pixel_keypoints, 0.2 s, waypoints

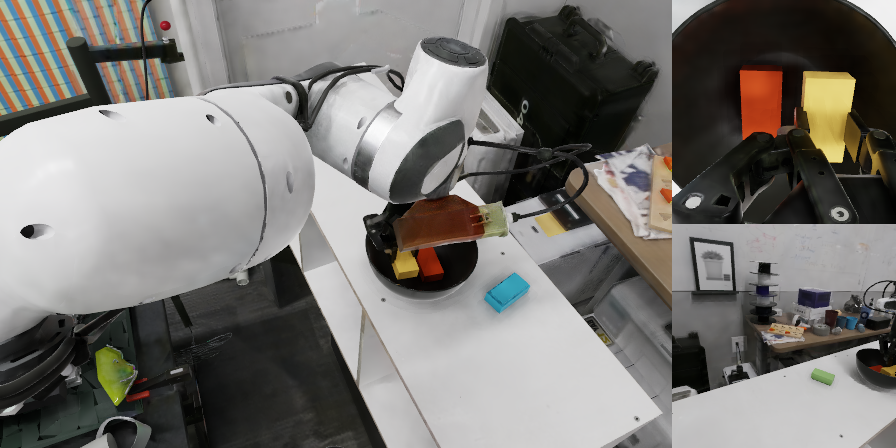R 102 44 765, -4 63 77, -97 15 -17, 31. Camera 974, 0 -64 -77

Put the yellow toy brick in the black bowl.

R579471527576547519563550527
